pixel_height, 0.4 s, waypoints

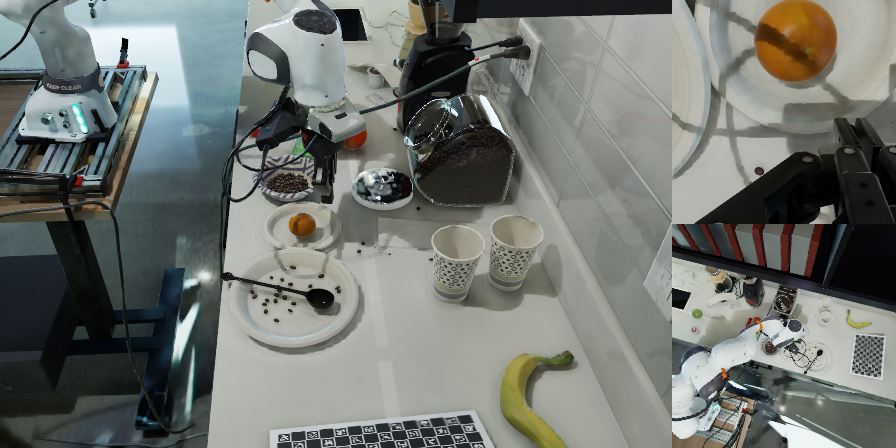R -13 727 950, 5 100 1, 17 -2 99, 7. Camera 808, 0 64 77, 100 0 0

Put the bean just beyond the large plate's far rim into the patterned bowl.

R297167077499500506493
